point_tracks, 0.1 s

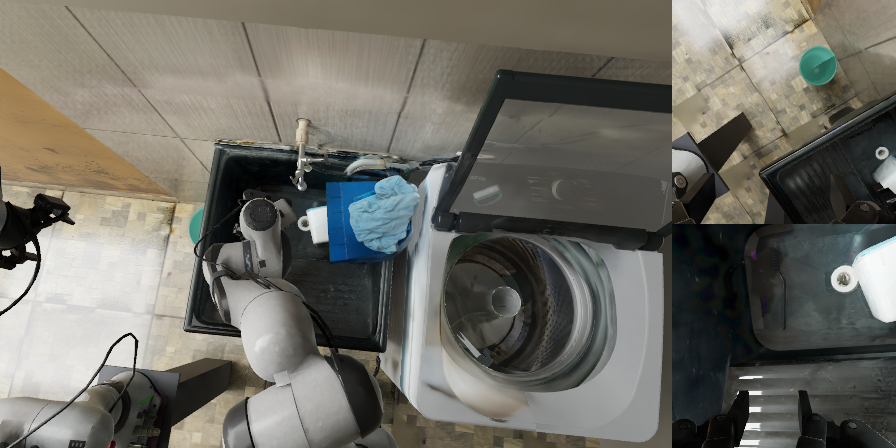R -215 40 1178, -17 17 97, 96 23 13, 41. L -552 30 816, 0 22 98, 62 -77 17, 88. Camera 1749, 0 -22 -98
0: (259.9, 231.8, 1.062)
1: (249.3, 235.7, 1.174)
2: (270.6, 240.5, 1.182)
10: (6.9, 226.4, 0.698)
11: (74.2, 218.1, 0.825)
12: (34.2, 260.7, 0.807)

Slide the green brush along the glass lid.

0: (263.4, 241.5, 0.999)
1: (251.0, 245.1, 1.111)
2: (275.4, 250.4, 1.120)
10: (6.9, 226.2, 0.698)
11: (74.3, 217.9, 0.825)
12: (34.1, 260.7, 0.806)
